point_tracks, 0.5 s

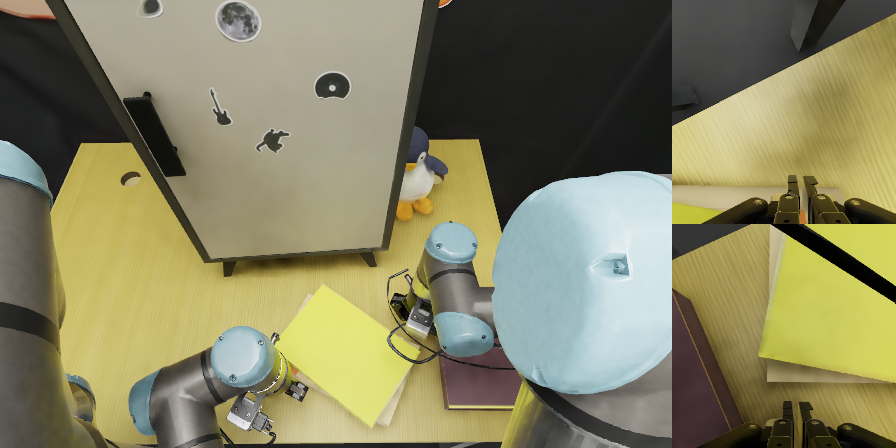R 167 221 883, -5 62 78, -89 -37 25, 8. L -107 312 814, 5 46 89, -90 -37 24, 8. Camera 918, -1 -53 -84
0: (426.8, 301.0, 0.789)
1: (420.8, 330.8, 0.880)
2: (408.4, 325.1, 0.886)
10: (269.6, 374.8, 0.707)
11: (275.4, 379.8, 0.817)
12: (287.5, 386.4, 0.810)

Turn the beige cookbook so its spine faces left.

0: (423.8, 308.7, 0.805)
1: (416.5, 336.5, 0.896)
2: (407.8, 332.4, 0.901)
10: (274.1, 375.8, 0.739)
11: (280.8, 381.4, 0.848)
12: (289.3, 386.0, 0.843)
